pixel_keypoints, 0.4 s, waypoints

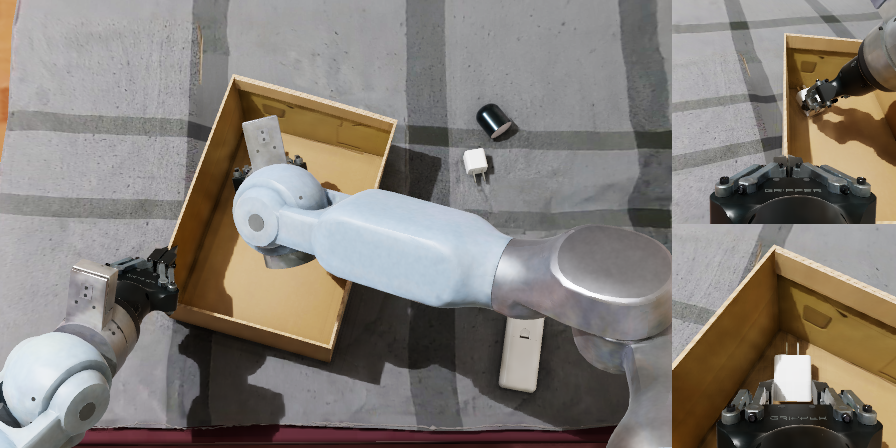R -92 -75 1305, -11 -20 97, 97 -22 7, 40. L -197 31 1180, 23 -41 88, 96 26 -12, 3. Camera 1234, 0 -32 -95

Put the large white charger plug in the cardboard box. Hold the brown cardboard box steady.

R436437500406424500458408501 L298608500345541500332535500
